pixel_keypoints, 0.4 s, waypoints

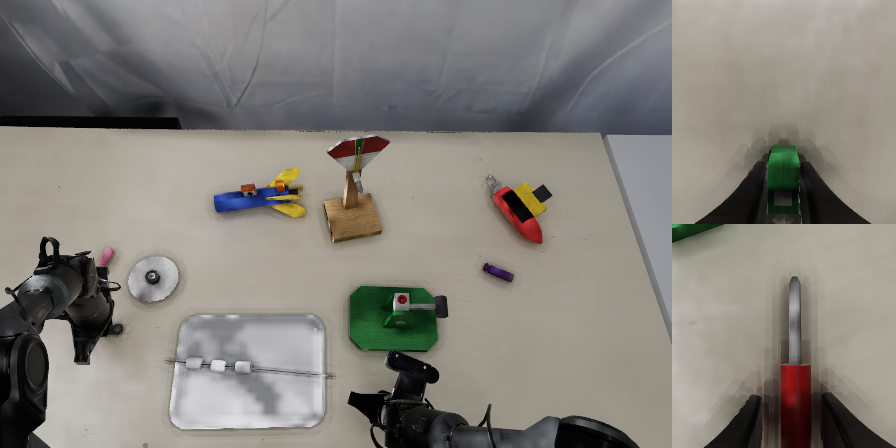R 101 315 871, 4 25 97, 94 31 -12, 30. L -417 183 914, -17 49 85, -2 -87 50, 15. Camera 926, 4 -48 -88

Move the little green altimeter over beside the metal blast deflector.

R565790500543769500574786500 L249617498268632503262673495
